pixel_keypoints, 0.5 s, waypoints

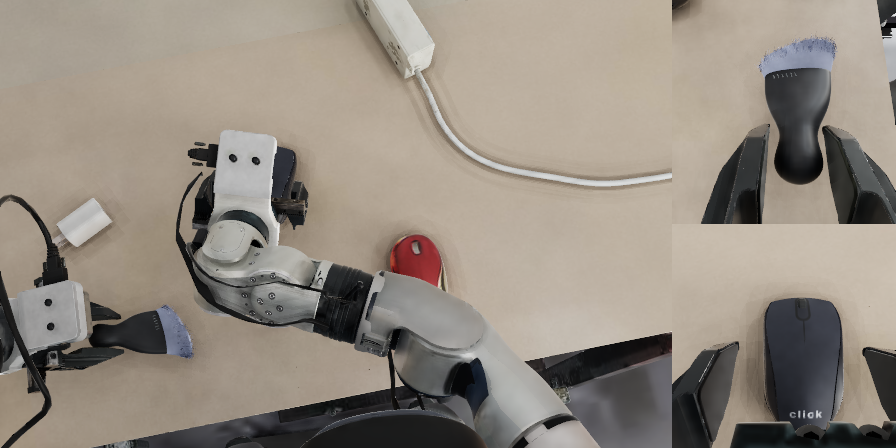R -76 -42 926, 8 -46 88, 99 11 -3, 70. L -210 103 866, 68 7 73, 16 96 -24, 28. Camera 934, 0 -25 -97

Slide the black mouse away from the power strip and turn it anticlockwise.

R410532537389442533471456532 L156667500278679504276648496
